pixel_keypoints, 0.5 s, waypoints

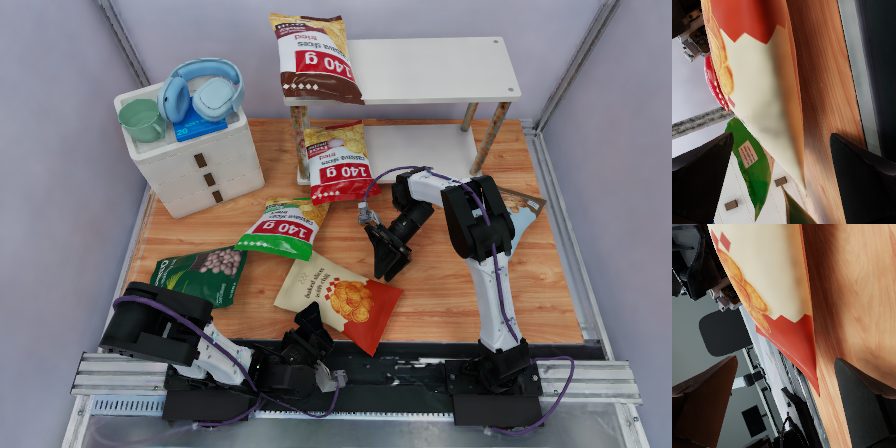R 109 120 962, -65 75 9, 36 19 91, 83. L -55 215 927, 55 -43 72, -29 70 65, 82. Camera 953, -2 -51 -86

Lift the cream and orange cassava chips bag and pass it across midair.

R572532500531582487542592495 L448687501478656500488616494
